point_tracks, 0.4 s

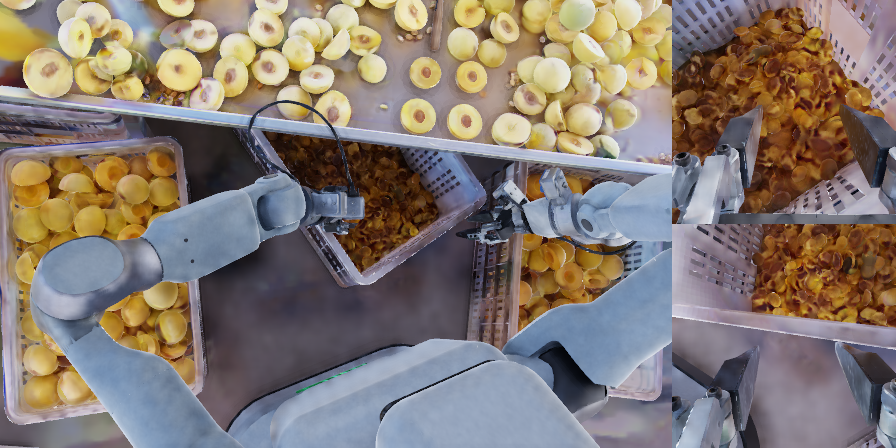R 271 6 1210, -67 10 74, 56 -58 59, 52. L 39 -27 1238, 47 2 88, 3 100 -3, 51. Camera 1455, 16 -17 -97
0: (517.7, 220.5, 1.121)
1: (458.4, 237.0, 1.189)
2: (473.3, 216.9, 1.231)
10: (327.4, 209.0, 1.132)
11: (354.9, 227.9, 1.237)
12: (354.0, 194.6, 1.239)

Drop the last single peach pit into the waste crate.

0: (517.7, 220.4, 1.121)
1: (458.4, 236.9, 1.188)
2: (473.3, 216.8, 1.231)
10: (320.5, 207.6, 1.115)
11: (348.7, 227.2, 1.220)
12: (347.7, 193.0, 1.223)
